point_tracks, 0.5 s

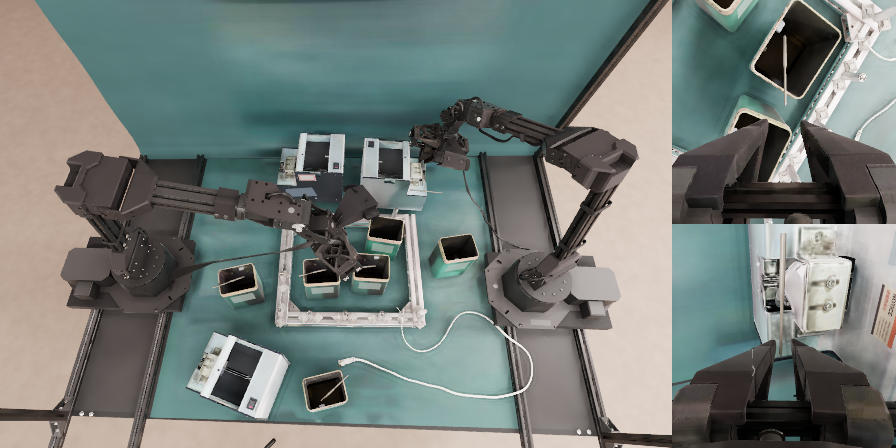R 240 -175 1080, -28 45 85, -96 -19 -21, 11. L 17 71 841, 37 42 83, 50 67 -56, 24. Camera 979, 1 -45 -89
0: (446.6, 131.4, 0.978)
1: (429.0, 161.1, 1.083)
2: (418.8, 158.6, 1.076)
10: (321.6, 235.4, 0.741)
11: (349.5, 264.9, 0.829)
12: (339.1, 250.2, 0.853)

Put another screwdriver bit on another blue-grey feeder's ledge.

0: (453.7, 124.2, 0.944)
1: (434.8, 155.7, 1.049)
2: (424.2, 152.8, 1.043)
10: (322.8, 235.8, 0.745)
11: (350.1, 265.2, 0.833)
12: (339.7, 250.7, 0.857)
